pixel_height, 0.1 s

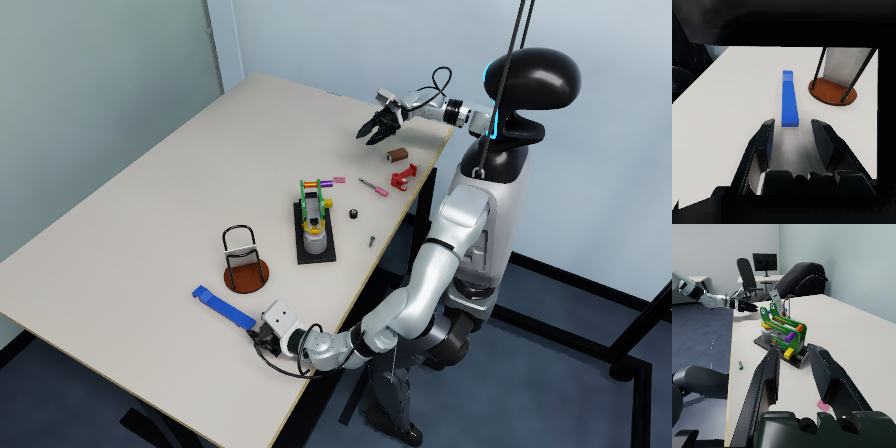R 74 658 911, -74 17 -65, -66 0 75, 30. L -151 804 482, -79 31 54, 56 -1 83, 44. Camera 843, 0 73 69, 100 -1 0

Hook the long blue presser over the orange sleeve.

R365139185500500500499 L258324039500499500502
